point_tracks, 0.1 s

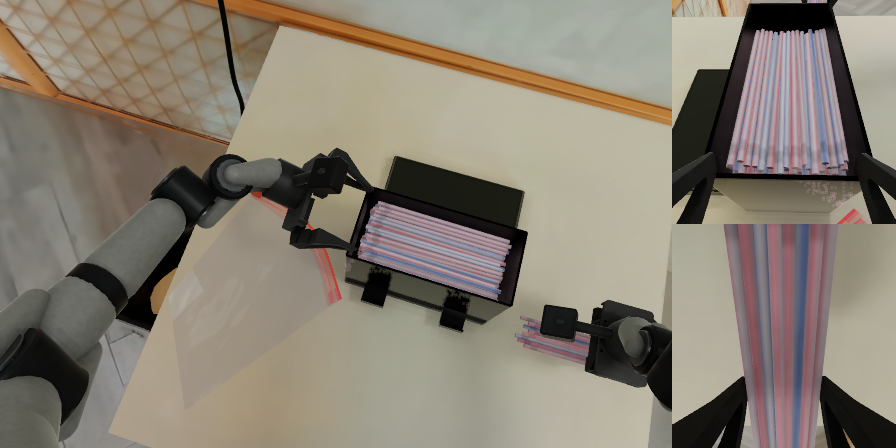R 382 187 798, 1 35 94, 29 -90 33, 45. L 29 -10 768, 86 38 35, -28 91 -30, 89. Camera 889, 0 -34 -94
0: (637.1, 339.0, 0.685)
1: (592.5, 372.7, 0.787)
2: (598.4, 329.6, 0.809)
10: (281.3, 182.0, 0.726)
11: (346.0, 252.4, 0.751)
12: (367.0, 182.5, 0.785)

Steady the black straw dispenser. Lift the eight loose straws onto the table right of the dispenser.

0: (624.3, 339.7, 0.710)
1: (582.1, 369.4, 0.814)
2: (587.9, 330.1, 0.833)
10: (281.6, 185.7, 0.729)
11: (345.5, 256.1, 0.755)
12: (366.2, 186.8, 0.789)
